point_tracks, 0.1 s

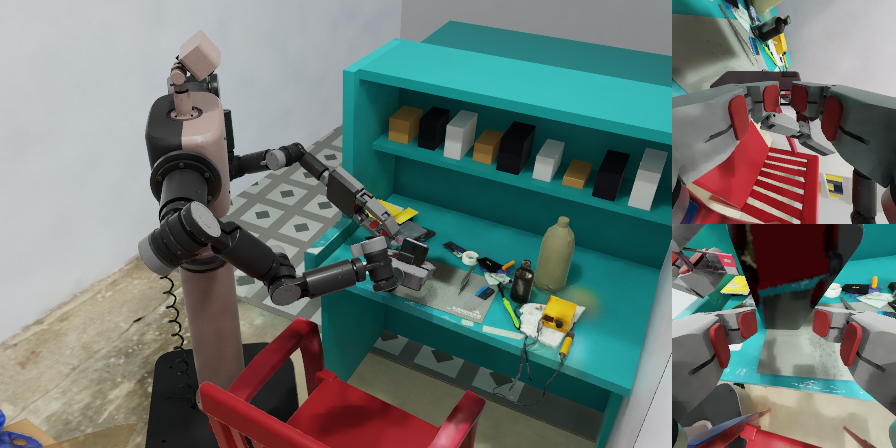R 220 112 1958, 25 -8 96, 91 36 -21, 64. L 174 34 1925, 71 63 -31, 5 -49 -87, 14. Camera 1294, 0 -83 -56
0: (403.5, 267.3, 1.842)
1: (396.5, 256.4, 1.967)
2: (422.8, 266.8, 1.949)
10: (365.5, 210.2, 1.963)
11: (395.9, 232.9, 1.910)
12: (394.5, 238.3, 1.940)

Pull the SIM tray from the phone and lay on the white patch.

0: (403.5, 268.0, 1.842)
1: (404.2, 260.2, 1.961)
2: (415.0, 264.4, 1.954)
10: (364.9, 209.9, 1.963)
11: (395.2, 232.8, 1.911)
12: (393.7, 238.1, 1.940)
